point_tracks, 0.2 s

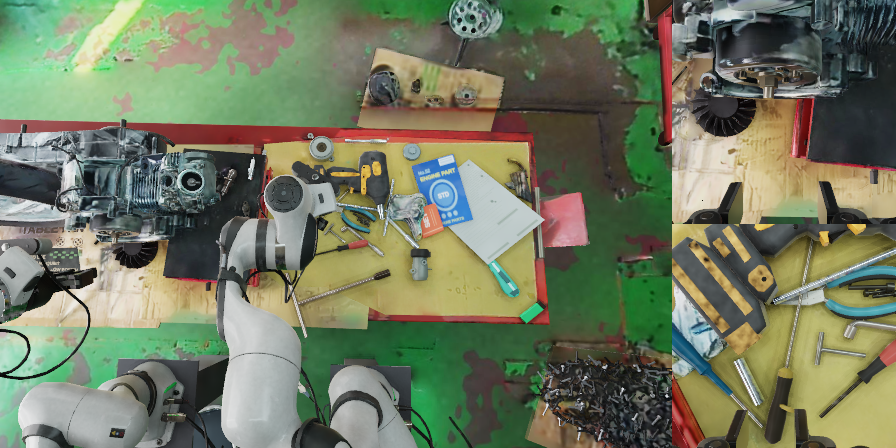R -78 -20 1158, 5 9 99, 85 51 -9, 31. L -526 104 937, 16 -9 98, 98 -6 -17, 48. Camera 1332, 0 -18 -98
0: (299.5, 210.4, 1.039)
1: (297.0, 211.1, 1.161)
2: (313.9, 221.3, 1.156)
10: (34.2, 287.2, 0.819)
11: (96.2, 273.4, 0.932)
12: (67.0, 274.8, 0.943)

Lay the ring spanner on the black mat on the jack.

0: (298.9, 186.0, 1.040)
1: (291.2, 191.8, 1.159)
2: (308.9, 201.4, 1.158)
10: (34.2, 287.2, 0.819)
11: (96.1, 273.4, 0.932)
12: (67.1, 274.8, 0.943)
